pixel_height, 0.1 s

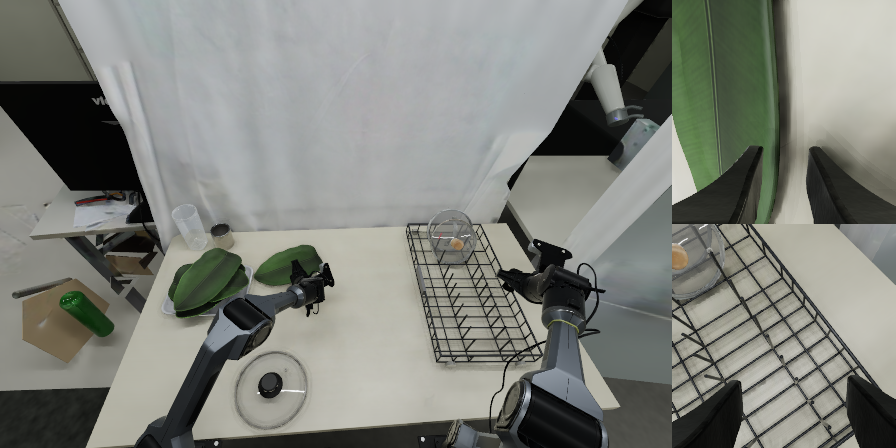R 483 640 410, 29 82 49, 86 1 -51, 62. L -104 890 584, -27 75 60, 31 66 -69, 26. Camera 913, 2 72 70, 100 -3 0

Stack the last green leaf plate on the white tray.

R526289274500500500501 L297281018500500500500
